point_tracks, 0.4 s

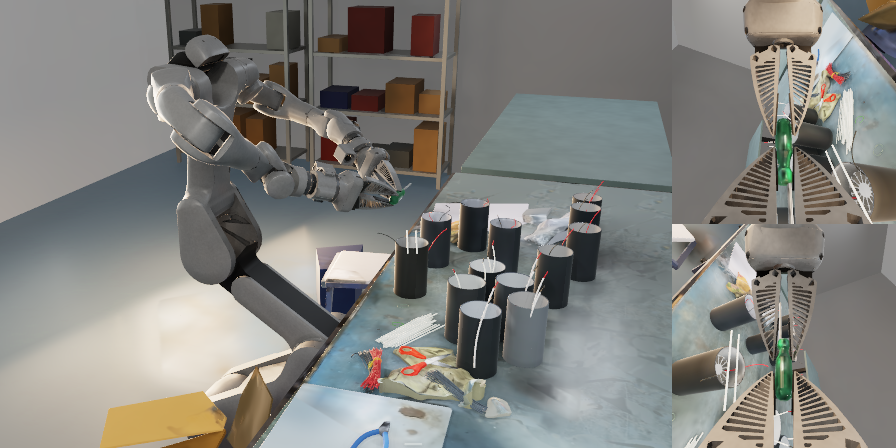R 140 -68 1901, 85 12 52, 38 -81 -44, 22. L 156 -84 1946, 41 58 -70, -38 81 45, 20. Camera 884, 0 -94 -34
0: (351.3, 190.9, 1.839)
1: (386.5, 204.4, 1.910)
2: (393.3, 190.9, 1.892)
10: (374.6, 168.4, 2.030)
11: (391.5, 198.5, 1.955)
12: (397.8, 186.0, 1.937)

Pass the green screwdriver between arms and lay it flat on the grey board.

0: (351.3, 190.9, 1.839)
1: (387.0, 203.4, 1.909)
2: (392.7, 192.1, 1.893)
10: (374.5, 168.5, 2.030)
11: (391.8, 197.8, 1.954)
12: (397.5, 186.7, 1.938)
